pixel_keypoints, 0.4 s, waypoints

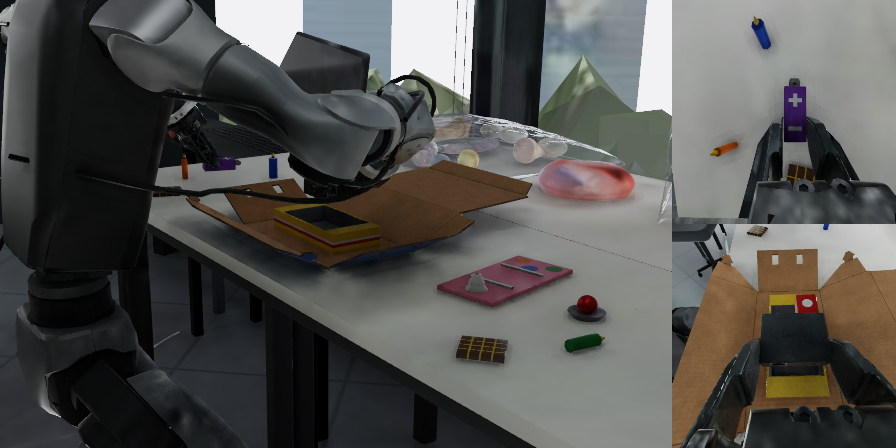R -1 -46 1083, -44 35 82, 85 -13 52, 56. L -196 -101 1385, 49 71 51, 33 39 -86, 20. Camera 326, 0 -96 -27

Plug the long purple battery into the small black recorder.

R546383500477449503520441497 L334302492380400487384388480
